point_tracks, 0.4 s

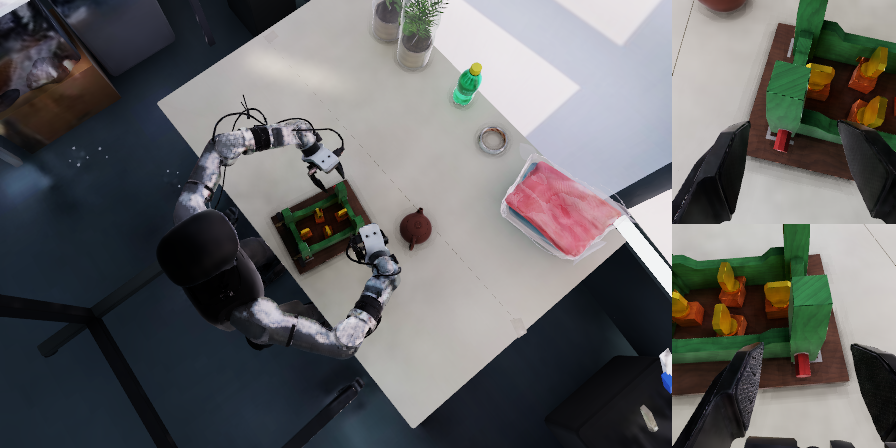R 70 24 1205, -30 -58 75, 93 -36 9, 57. L -7 -110 1232, 51 71 48, -74 65 -18, 58. Camera 1257, -1 -26 -97
0: (379.7, 262.5, 1.114)
1: (349.1, 238.5, 1.201)
2: (376.1, 227.8, 1.209)
10: (309.3, 147.8, 1.174)
11: (322.5, 192.3, 1.225)
12: (343.9, 174.0, 1.239)

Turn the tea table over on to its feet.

0: (379.6, 262.5, 1.114)
1: (349.0, 238.5, 1.201)
2: (376.2, 227.7, 1.209)
10: (309.8, 147.2, 1.169)
11: (323.9, 192.0, 1.218)
12: (345.7, 173.1, 1.231)
